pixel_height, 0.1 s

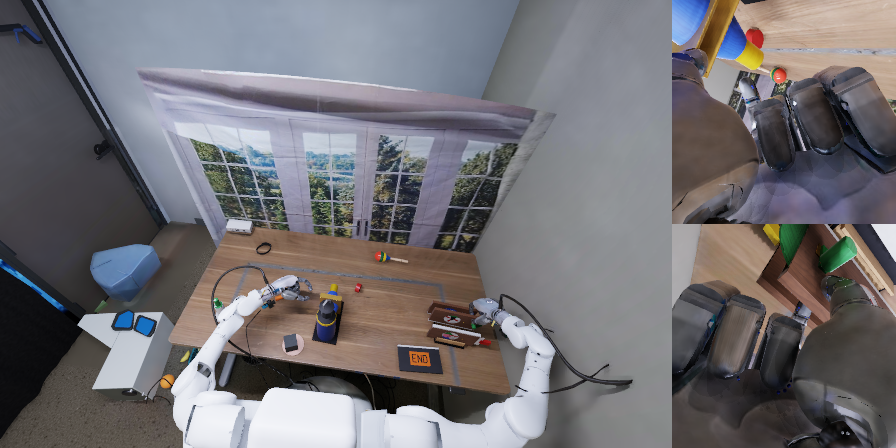R 625 1141 557, 0 100 0, -21 0 -98, 10, tips -40 -159 223, -38 -176 223, -17 -148 123, 4 -150 118, 19 -160 112. L -82 1132 655, 75 64 -15, 19 1 98, 34, tips -70 138 224, -69 182 224, -34 144 124, -13 145 122, 3 152 113. Camera 1280, 3 72 69, 100 -4 0

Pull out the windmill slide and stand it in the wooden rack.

R472318137500500500490t500500500i500500500l500500500 L309294148500500500503t500500500i500500500
